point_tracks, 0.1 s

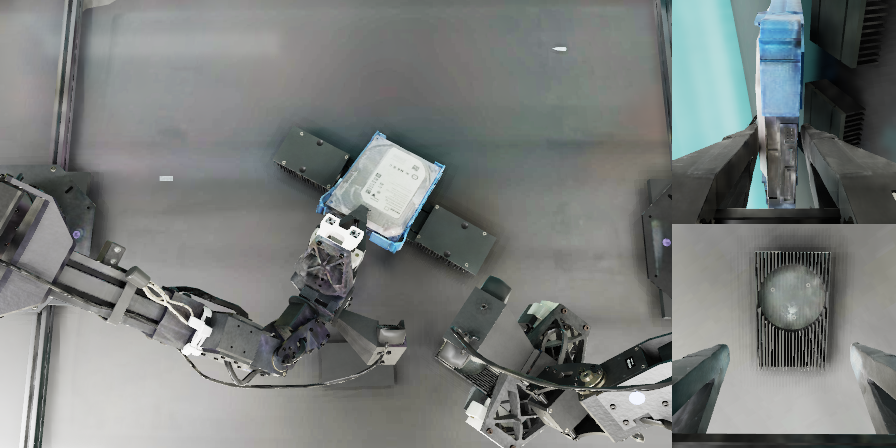R 184 160 670, -17 8 98, 58 -80 17, 63. L 30 -3 728, 48 -69 54, -15 54 83, 21. Camera 784, -4 -23 -97
0: (552.2, 383.5, 0.552)
1: (476.7, 394.6, 0.663)
2: (515.2, 333.7, 0.677)
10: (311.3, 294.3, 0.664)
11: (357.1, 230.4, 0.746)
12: (363.3, 212.4, 0.711)

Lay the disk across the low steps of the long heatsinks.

0: (552.4, 383.4, 0.552)
1: (476.7, 394.8, 0.663)
2: (515.4, 333.6, 0.677)
10: (306.6, 296.6, 0.695)
11: (351.0, 229.3, 0.767)
12: (354.2, 221.5, 0.751)
